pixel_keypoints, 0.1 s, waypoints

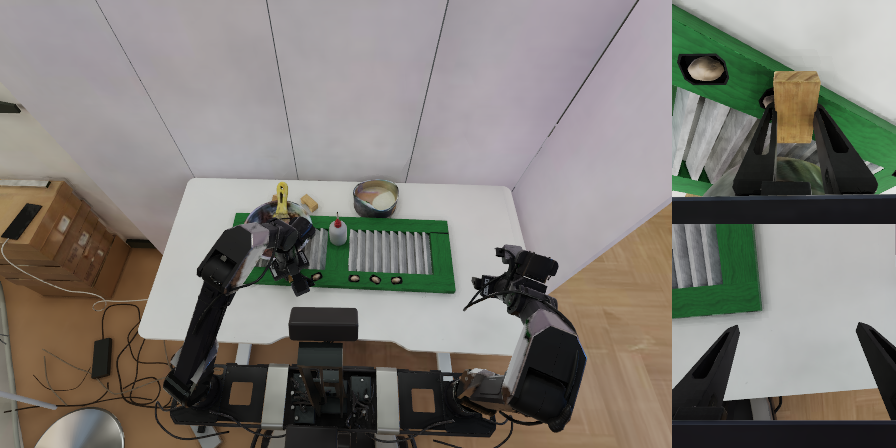R 405 147 923, 9 -5 99, 99 10 -9, 97. L -132 156 1091, 2 54 84, -89 39 -23, 29. Camera 1054, -2 -53 -85

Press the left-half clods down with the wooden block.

R676603500633582500683590499 L423551467429580474435576468
